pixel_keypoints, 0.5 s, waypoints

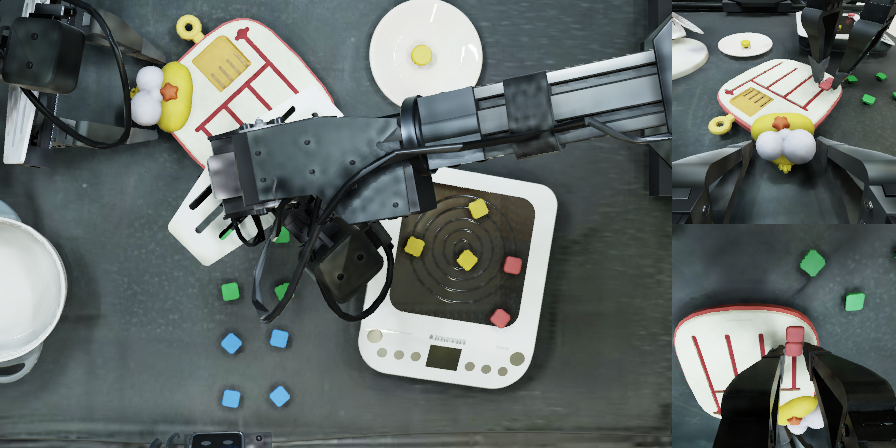R -76 -45 847, -14 -2 99, -72 69 -9, 13. L -158 -108 852, 82 14 56, -14 99 -5, 55. Camera 884, 11 0 -99

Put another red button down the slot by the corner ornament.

R421413498430393499391449497 L170259500309338502315279500
